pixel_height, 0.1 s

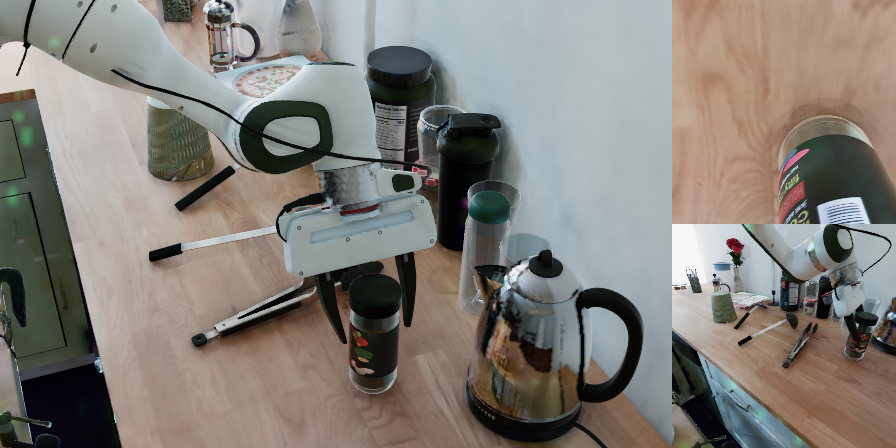R 50 791 883, 17 88 -44, 93 0 36, 86. Camera 893, 0 58 81, 100 0 0

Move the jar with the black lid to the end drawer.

R372321105500500500500
